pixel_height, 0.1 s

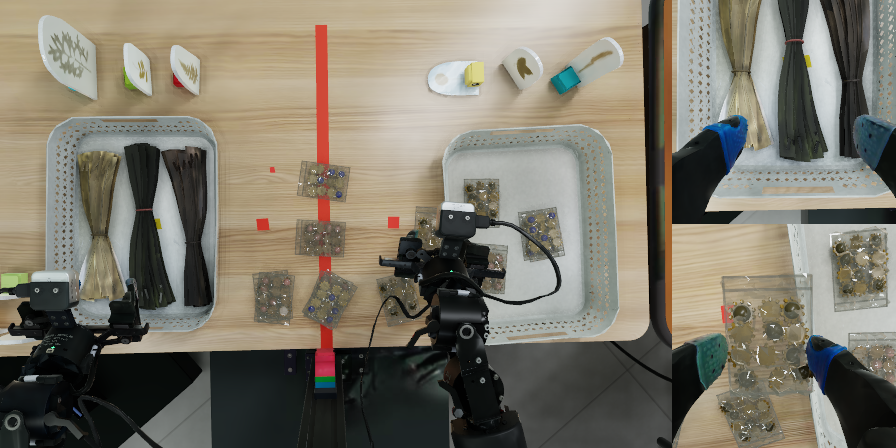R 157 756 -22, 5 89 45, 99 0 -10, 50. L -306 702 -84, 0 82 57, 100 -1 0, 69. Camera 855, 1 100 0, 100 -1 0

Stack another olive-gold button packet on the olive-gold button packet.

R454226100500493499460 L103285153500500500501
